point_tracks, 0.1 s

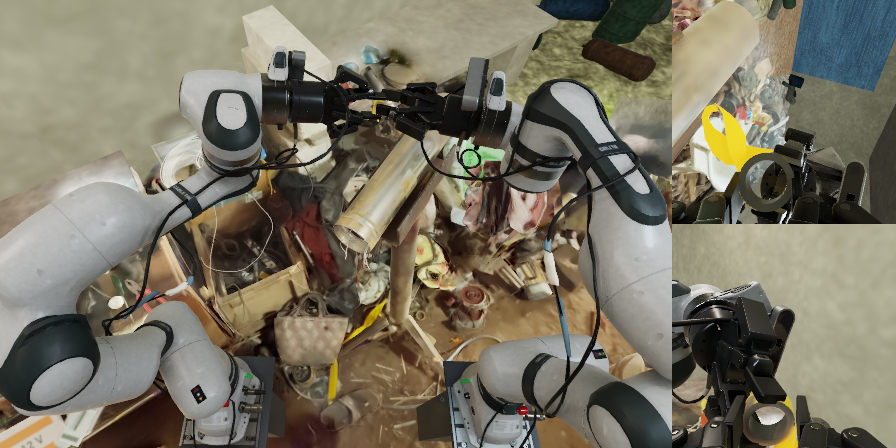R 94 -236 745, -96 -24 15, 29 -82 49, 40. L 80 -229 746, 96 -3 28, 17 -73 -67, 37. Camera 1195, 0 -51 -86
0: (446.2, 114.8, 0.727)
1: (380.8, 112.9, 0.730)
2: (387.7, 92.4, 0.760)
10: (317.1, 102.8, 0.713)
11: (380.8, 92.2, 0.727)
12: (373.7, 119.4, 0.765)

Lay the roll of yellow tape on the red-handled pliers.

0: (446.1, 114.9, 0.726)
1: (379.3, 116.9, 0.724)
2: (388.8, 88.9, 0.764)
10: (316.5, 102.3, 0.713)
11: (377.8, 100.8, 0.740)
12: (375.4, 110.4, 0.753)
